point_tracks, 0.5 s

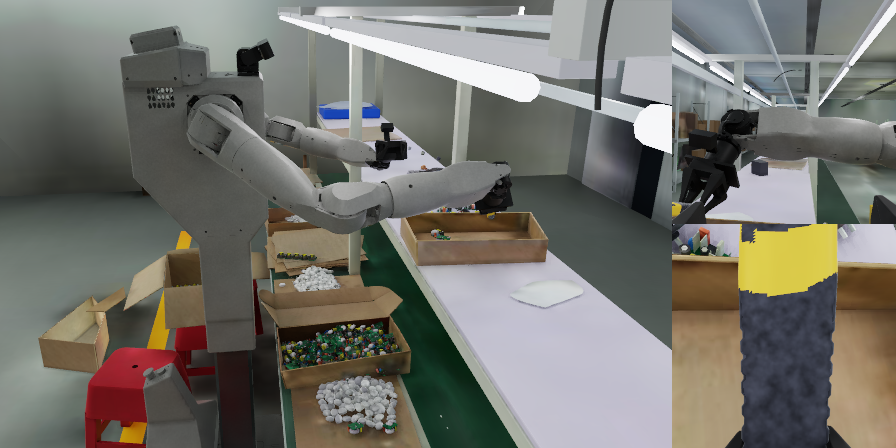R 447 -41 1732, 11 38 92, 99 -12 -7, 29. L 208 -271 2034, 19 -14 -97, -98 5 -19, 64. Camera 1115, 0 -94 -34
0: (494.1, 192.4, 1.622)
1: (480.3, 211.0, 1.733)
2: (497.2, 209.0, 1.730)
10: (387.0, 153.9, 2.151)
11: (384.6, 145.4, 2.026)
12: (408.1, 144.9, 2.042)

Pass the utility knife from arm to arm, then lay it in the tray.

0: (503.8, 204.0, 1.625)
1: (495.1, 227.8, 1.726)
2: (502.0, 227.1, 1.724)
10: (386.9, 153.9, 2.150)
11: (384.4, 145.4, 2.025)
12: (408.1, 144.8, 2.042)
